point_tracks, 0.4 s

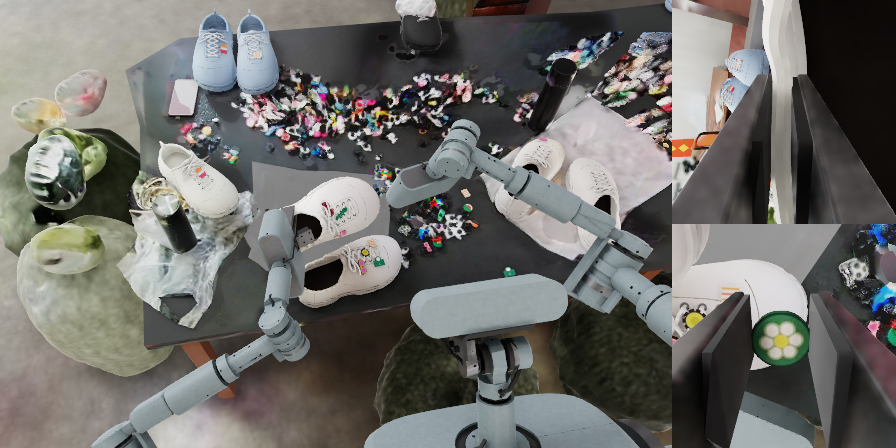R 151 -32 1242, -24 41 88, 87 -31 39, 24. L -100 -22 1179, 1 -60 80, 27 77 57, 6. Camera 1244, 0 -50 -86
0: (424.2, 183.9, 1.137)
1: (395.5, 212.6, 1.234)
2: (411.7, 206.7, 1.251)
10: (283.8, 249.8, 1.083)
11: (290.8, 218.7, 1.187)
12: (286.8, 208.9, 1.172)

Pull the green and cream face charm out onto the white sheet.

0: (484.0, 219.5, 1.243)
1: (470.2, 250.9, 1.337)
2: (477.5, 248.3, 1.341)
10: (283.8, 249.8, 1.083)
11: (290.3, 217.5, 1.185)
12: (287.3, 210.1, 1.174)
